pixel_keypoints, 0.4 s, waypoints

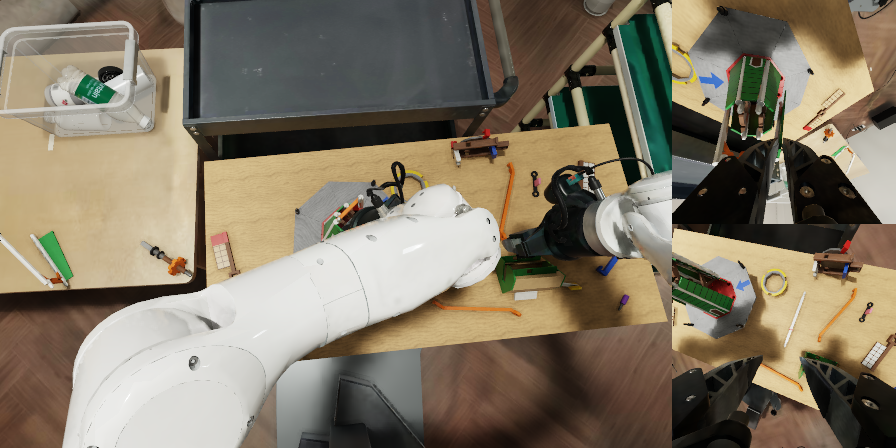R 310 29 648, -23 13 96, 91 -31 26, 45. L 11 12 655, -46 2 89, -60 73 -33, 3. Camera 861, 0 -24 -97

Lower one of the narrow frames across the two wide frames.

R745515501670535502699518500 L545513525503519522509507520
